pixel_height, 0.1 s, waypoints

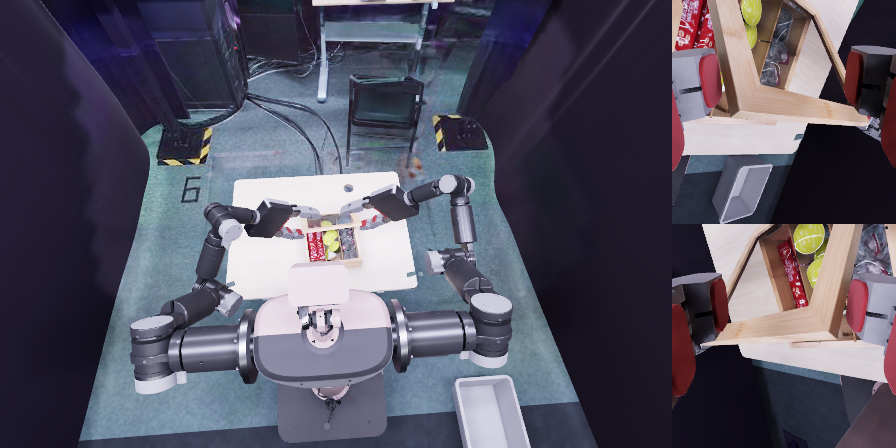R 64 1220 667, -67 74 11, 71 67 -21, 90. L -101 1222 646, 60 74 29, 63 -67 39, 92. Camera 1466, 0 88 47, 100 0 0

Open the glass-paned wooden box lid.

R351202283512500502501 L307207281513500501499
